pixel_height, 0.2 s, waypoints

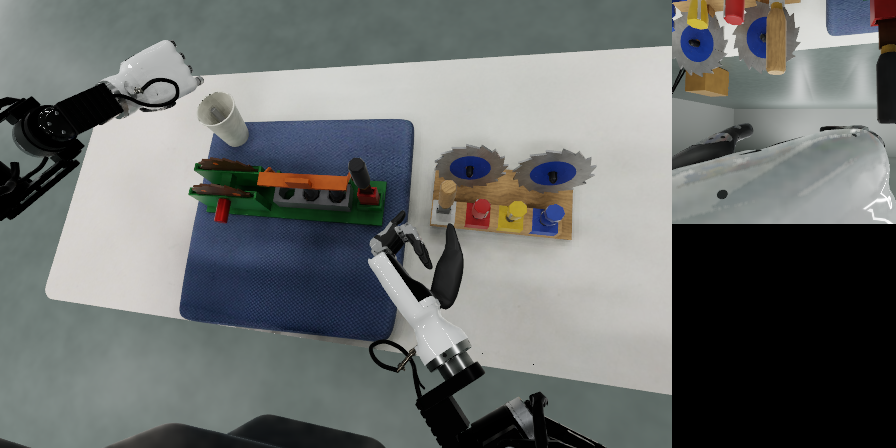R 15 503 131, 30 44 85, -94 1 33, 55, tips -36 108 225, -28 177 203, -40 120 159, -60 125 150, -80 130 142. L -393 545 399, -20 94 28, 80 0 60, 34, tips 36 120 224, 31 170 208, 41 123 159, 61 128 151, 82 135 145. Camera 745, -20 95 25, 98 20 0

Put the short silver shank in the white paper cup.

R427222242500500500504t500501500i500499500 L172094207500500500513t500497501i499503500
